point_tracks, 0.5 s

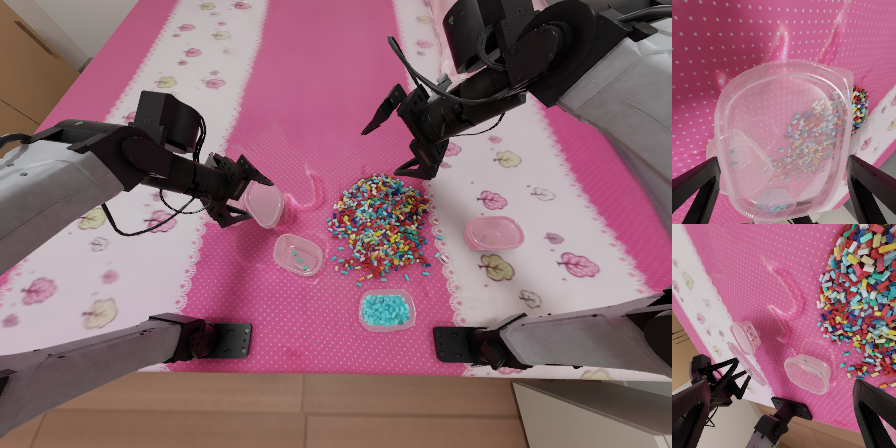R 90 -136 385, -58 13 81, 68 63 38, 97. L -175 -56 460, 47 14 87, 60 -78 -20, 88. Camera 552, 0 -40 -92
0: (451.6, 114.0, 0.288)
1: (365.1, 124.2, 0.362)
2: (402.7, 172.9, 0.407)
10: (199.9, 181.2, 0.356)
11: (269.7, 178.4, 0.449)
12: (244.1, 217.6, 0.471)

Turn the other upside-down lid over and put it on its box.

0: (510.7, 113.2, 0.255)
1: (405.6, 135.5, 0.345)
2: (453.1, 173.4, 0.382)
10: (210.6, 187.0, 0.349)
11: (277.7, 198.2, 0.449)
12: (242.4, 227.7, 0.459)
